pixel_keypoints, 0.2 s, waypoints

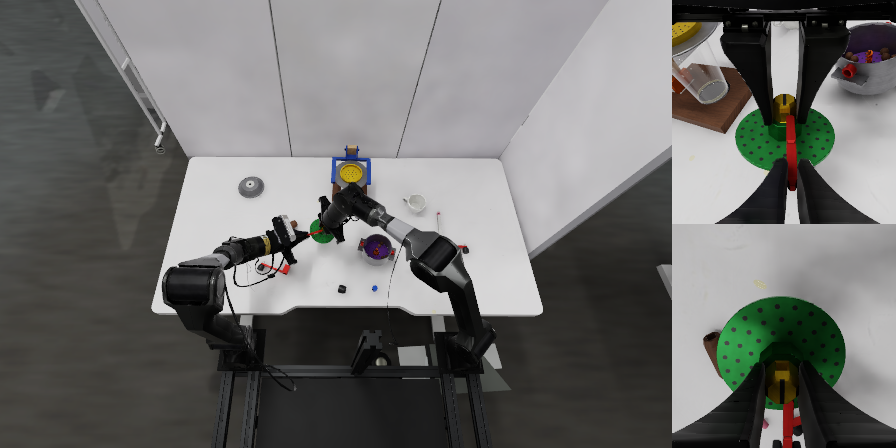R -33 12 1043, -31 34 89, 38 90 -22, 18. L -95 36 1018, 74 -16 65, 38 90 -21, 6. Camera 1043, 1 -47 -88

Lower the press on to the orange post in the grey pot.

R501484499488501497490510501 L437527505472519505470511503
